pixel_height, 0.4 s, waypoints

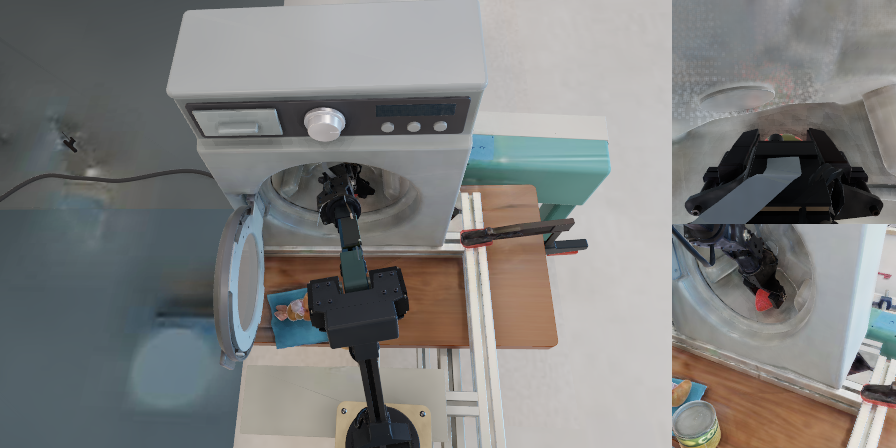R -45 788 436, 3 87 49, 96 10 -25, 38. Camera 923, -8 91 41, 100 9 0

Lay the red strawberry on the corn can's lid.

R346221161503501501486
